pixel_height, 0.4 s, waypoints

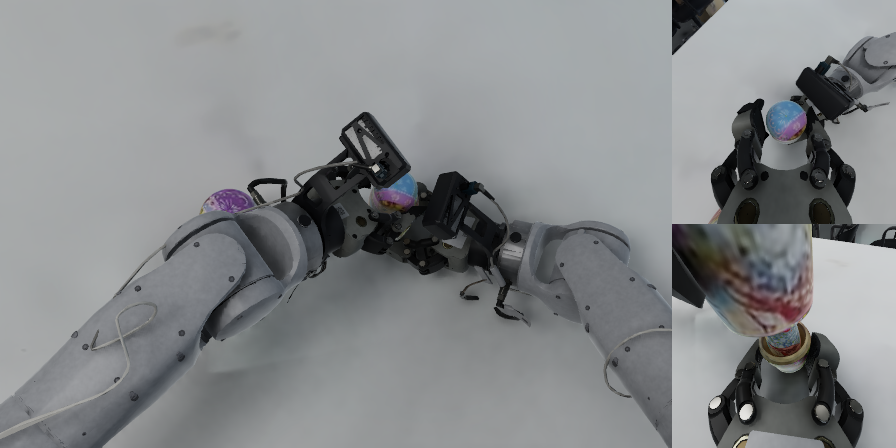R 60 973 292, -91 24 33, 37 12 92, 60. L 70 867 292, 71 50 50, 58 0 -81, 53. Camera 1005, 0 96 28, 100 0 0

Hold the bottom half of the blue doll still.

R385218032500500500465 L398189138500499500459
